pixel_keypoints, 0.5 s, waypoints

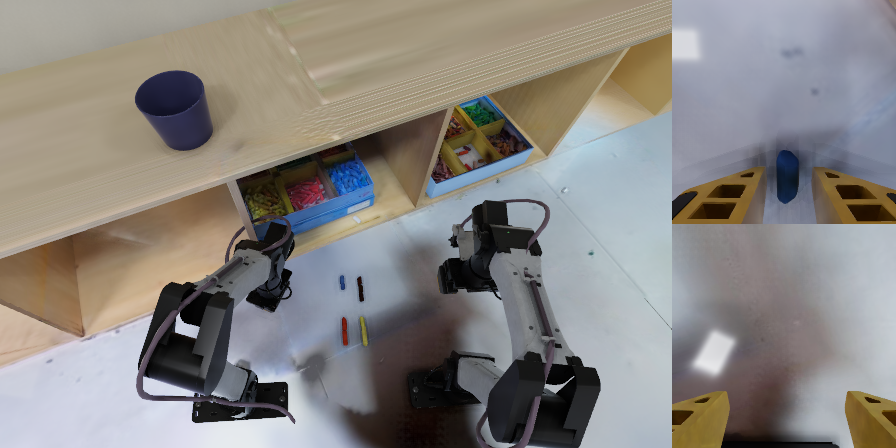R 274 131 840, -1 41 91, 100 -6 4, 59. L -155 177 936, -9 47 88, 39 -80 46, 22. Camera 913, 0 -50 -86

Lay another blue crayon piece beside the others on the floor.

R645564500607591500644588500 L432582486438600484434611495
